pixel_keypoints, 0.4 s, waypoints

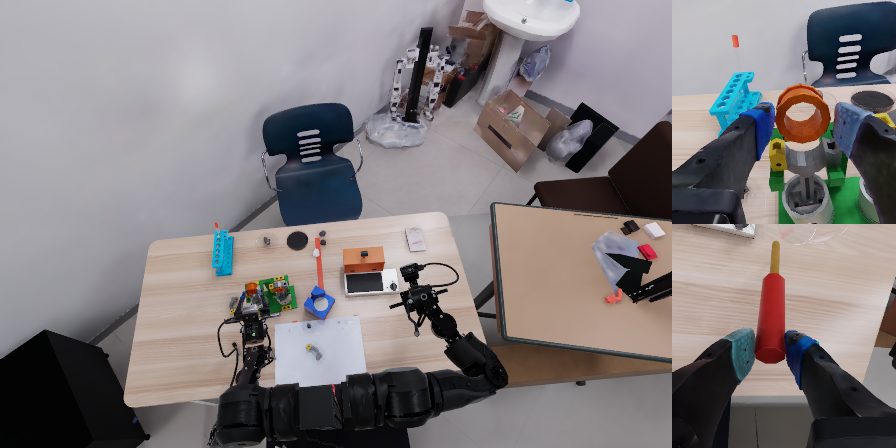R 240 223 1074, 13 19 97, 95 -31 -6, 18. L -266 214 1121, -17 -85 50, 98 -10 17, 36. Camera 1251, -2 -50 -87

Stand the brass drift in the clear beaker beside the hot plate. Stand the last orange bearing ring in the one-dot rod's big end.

R601579496589590493595588495 L419659515420602511414604516
